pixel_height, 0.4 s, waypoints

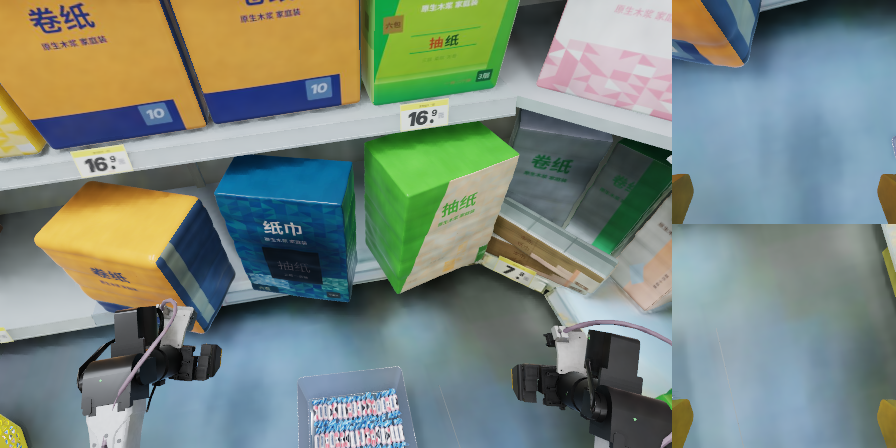R 353 759 241, 3 87 49, 100 1 -7, 94. L -352 764 307, 4 87 49, 100 0 -9, 94. Camera 936, -5 76 64, 100 6 0

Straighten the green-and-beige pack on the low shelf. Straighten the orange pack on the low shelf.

R509358144529493501500 L174365123546488501500
